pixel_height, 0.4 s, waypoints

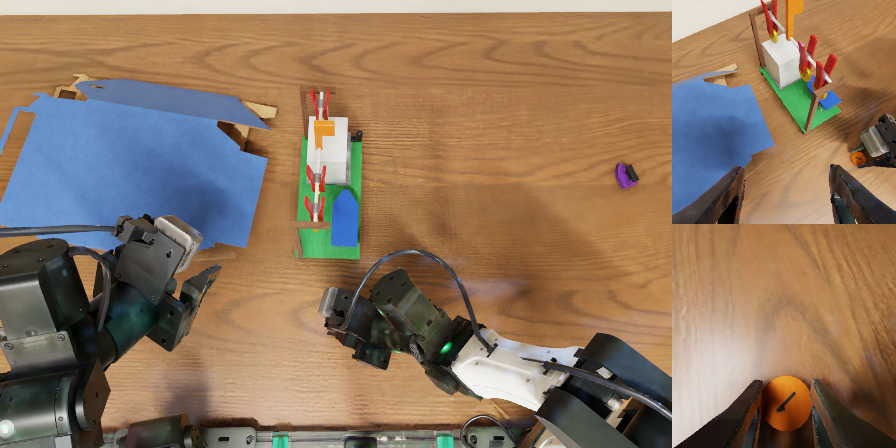R 3 869 131, -69 70 18, 27 2 96, 29. L -159 606 160, 42 62 66, 84 2 -55, 50. Camera 883, 0 95 32, 100 0 0

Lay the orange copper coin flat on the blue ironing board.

R364316064501497499494 L197267270499503498499
